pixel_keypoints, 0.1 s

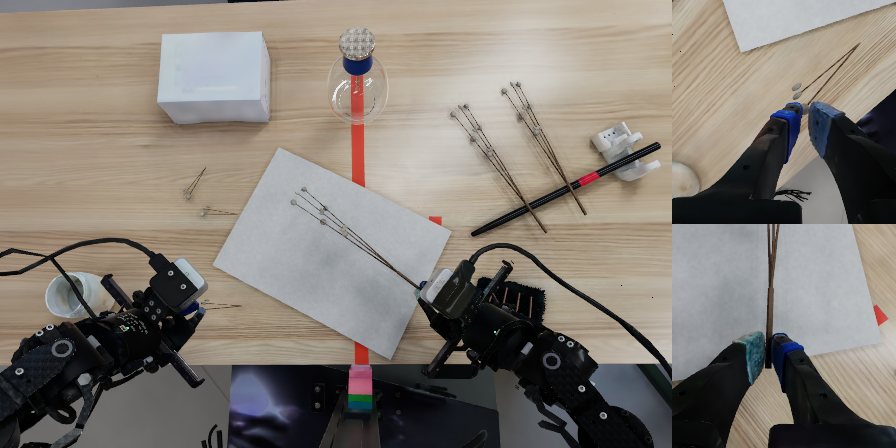R 115 88 624, -53 -29 80, 62 -77 13, 3. L -180 112 603, 34 -8 94, 71 68 -20, 6. Camera 701, -6 -20 -98

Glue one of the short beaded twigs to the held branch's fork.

R656662500581606500589590499 L337657524410624511401607511
